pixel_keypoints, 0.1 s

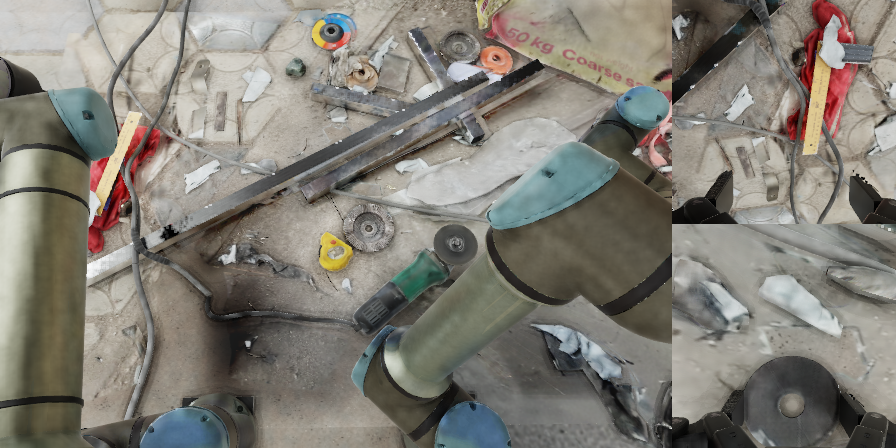R 507 -91 1057, 0 33 94, -98 18 -6, 75. L -422 -174 741, 6 -1 100, -98 -18 5, 88. Camera 974, 1 -33 -94

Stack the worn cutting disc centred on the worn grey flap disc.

R748404500740435500703446500 L181307500207329500268346500
